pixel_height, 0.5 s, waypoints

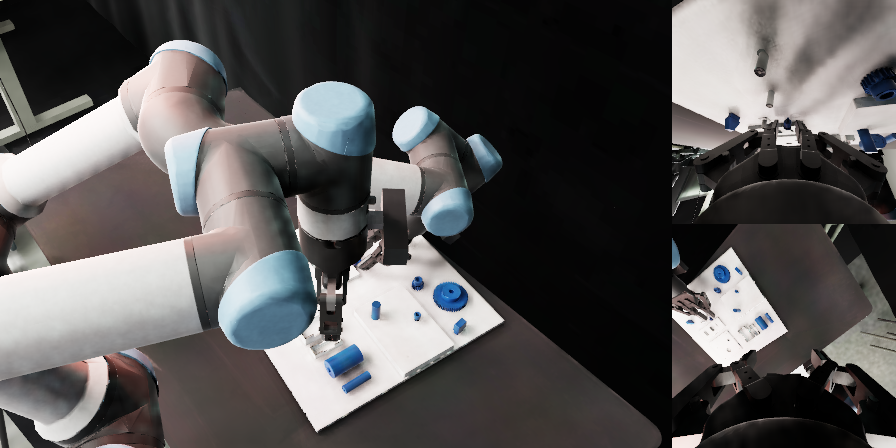R -5 657 470, -1 100 -2, -3 -3 -100, 85. L 55 935 781, -69 71 -18, 25 0 -97, 28. Camera 967, 0 74 68, 100 0 0

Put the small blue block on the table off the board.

R332304309 L365255032500500500472
